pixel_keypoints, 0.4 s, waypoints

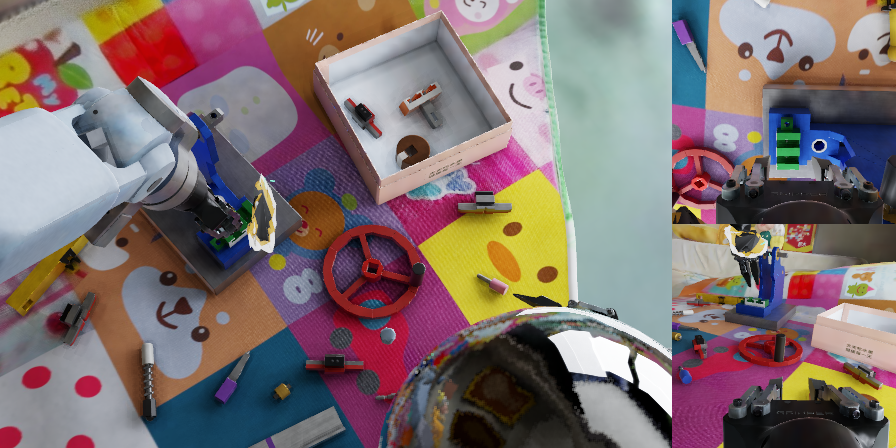R 215 102 1107, -79 -37 48, 53 -81 24, 28. L -133 -12 1096, 21 19 96, -67 -68 29, 46. Camera 1113, 0 -39 -92

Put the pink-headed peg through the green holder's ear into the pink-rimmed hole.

R791684521692652529713602533 L354451500372455501410516499
